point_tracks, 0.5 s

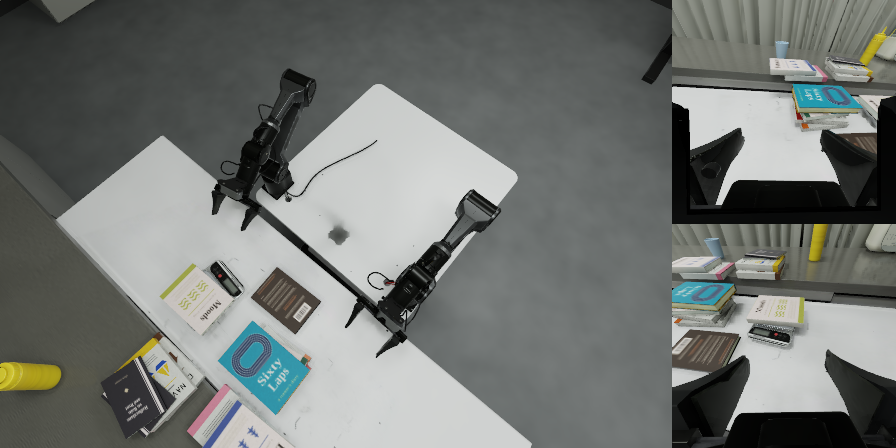R -325 -16 1127, -41 89 21, -87 -45 20, 97. L 75 297 968, -64 76 12, -73 -65 22, 98. Camera 1181, 0 -39 -92
0: (243.7, 183.0, 1.102)
1: (245.3, 227.5, 1.115)
2: (214.2, 210.3, 1.139)
10: (394.4, 303.6, 0.953)
11: (347.9, 321.4, 0.981)
12: (381.5, 353.6, 0.954)

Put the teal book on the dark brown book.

0: (232.9, 206.2, 1.033)
1: (243.8, 250.1, 1.069)
2: (213.5, 235.5, 1.100)
10: (379.7, 317.2, 0.912)
11: (334.6, 331.5, 0.963)
12: (366.5, 362.2, 0.947)
